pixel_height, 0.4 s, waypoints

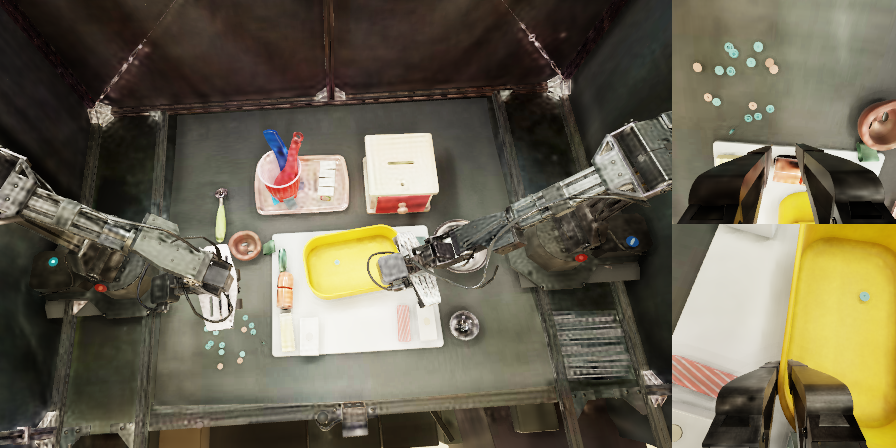R 104 925 220, -53 83 -16, -32 -3 95, 5. L -203 868 181, 0 100 0, -14 0 99, 20. Camera 976, -1 93 36, 100 1 0

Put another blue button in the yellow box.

R388285051500501500495 L211312097500500500500
